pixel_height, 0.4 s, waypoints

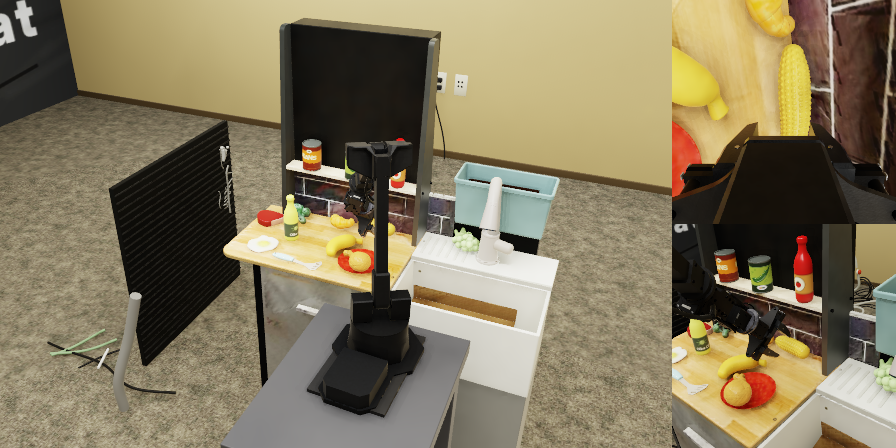R 88 718 1276, 26 75 61, 41 -66 63, 37. Camera 776, 0 49 87, 100 0 0

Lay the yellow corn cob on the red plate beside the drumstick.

R381227023497500501499
